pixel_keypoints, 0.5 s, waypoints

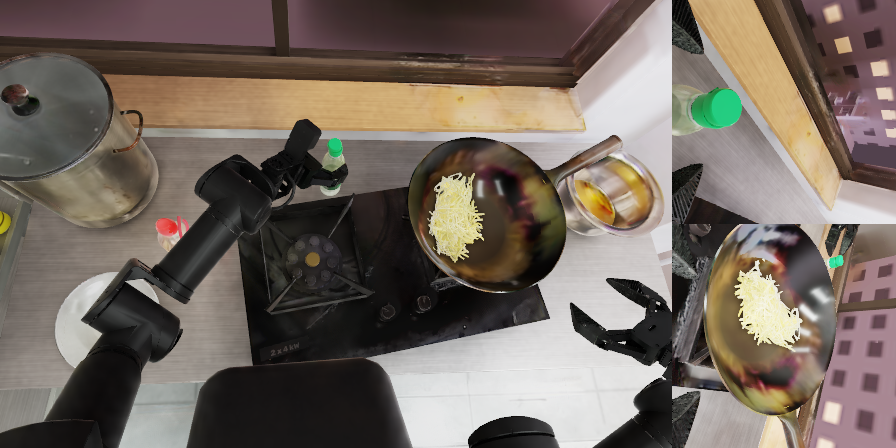R 480 123 775, -45 -51 74, 87 -44 22, 95. L -6 -180 974, 51 -39 76, 74 65 -17, 94. Camera 1076, 8 -34 -94

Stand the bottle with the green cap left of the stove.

L473410510511404513490378505
